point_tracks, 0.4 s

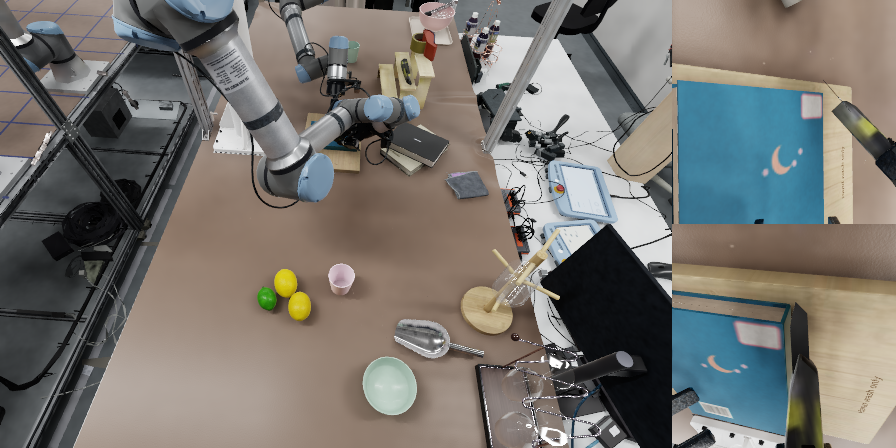R 20 -322 1318, -71 17 68, -12 93 -36, 28. L -10 -401 1401, -7 98 20, -3 20 -98, 47. Camera 997, 3 -57 -82
0: (365.5, 128.3, 1.237)
1: (341.9, 134.3, 1.327)
2: (340.4, 144.7, 1.310)
10: (335.7, 93.7, 1.377)
11: (333.2, 124.2, 1.369)
12: (333.8, 125.6, 1.434)

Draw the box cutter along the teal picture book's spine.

0: (365.2, 128.7, 1.239)
1: (341.2, 137.7, 1.324)
2: (340.6, 142.1, 1.317)
10: (335.7, 95.1, 1.382)
11: (333.2, 125.5, 1.373)
12: (333.8, 126.8, 1.439)
